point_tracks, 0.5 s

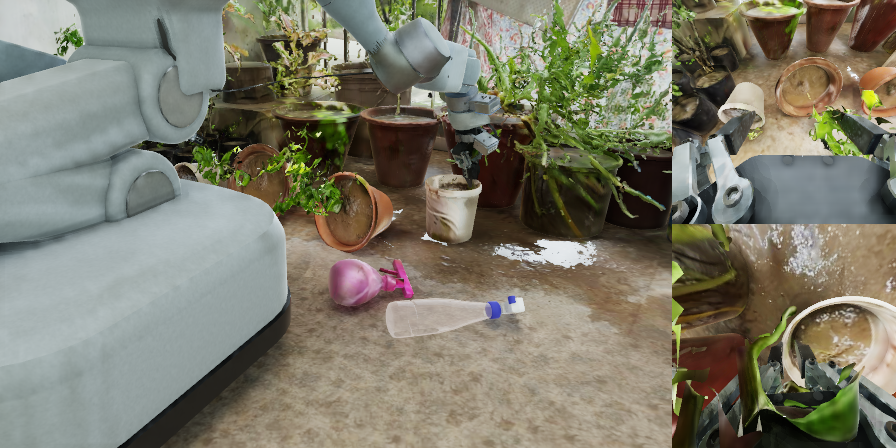R 344 -106 1424, 22 82 53, -76 49 -43, 17. L -350 -200 1404, 49 28 82, 80 23 -56, 101. Camera 588, 0 -92 -39
0: (467.7, 139.3, 1.360)
1: (477.2, 178.7, 1.432)
2: (467.6, 185.4, 1.416)
10: (158.9, 122.7, 1.306)
11: (211.7, 147.2, 1.371)
12: (179.4, 139.9, 1.438)

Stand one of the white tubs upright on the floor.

0: (467.6, 139.8, 1.361)
1: (480.1, 177.2, 1.437)
2: (464.4, 188.0, 1.411)
